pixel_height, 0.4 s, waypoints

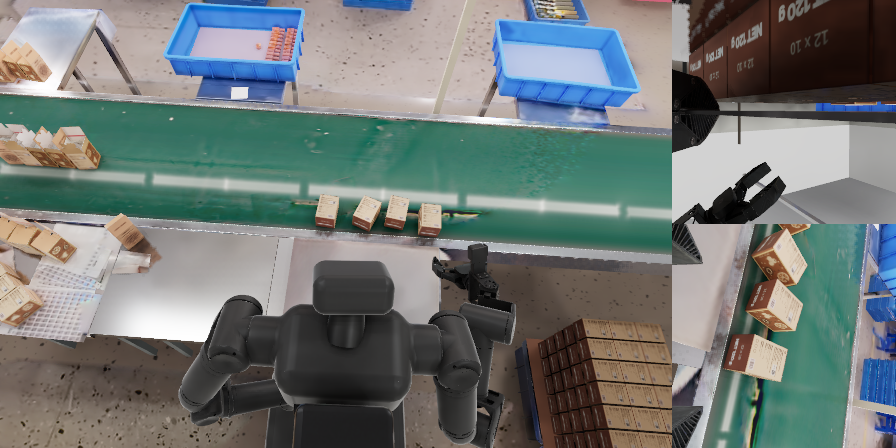R 381 1135 537, -17 58 80, 98 0 20, 108. L 161 1261 339, 81 -1 59, -1 -100 -1, 2. Camera 1343, 1 87 49, 100 -1 0

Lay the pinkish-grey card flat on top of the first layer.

L382327075500501500498
